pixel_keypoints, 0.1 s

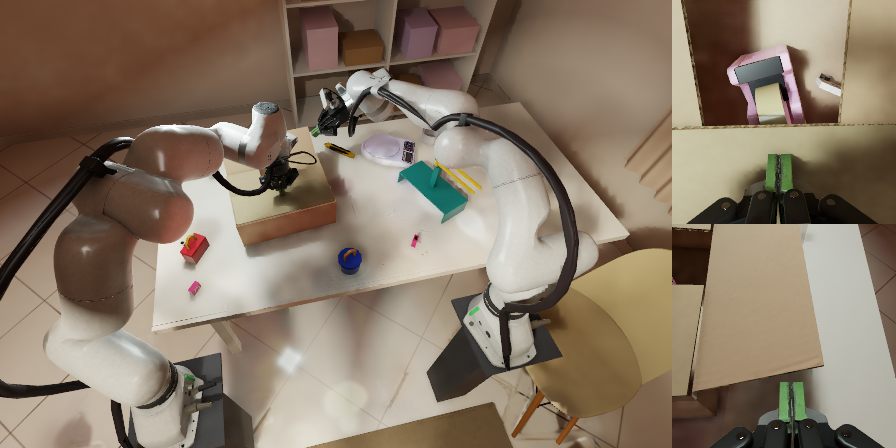R -78 -347 1380, -77 45 46, -25 -87 43, 0. L -185 -112 1238, -1 57 82, 95 -26 19, 0. Camera 1084, 0 -59 -81

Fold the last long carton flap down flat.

R497342515473372514472363517 L441414506448449507442451507
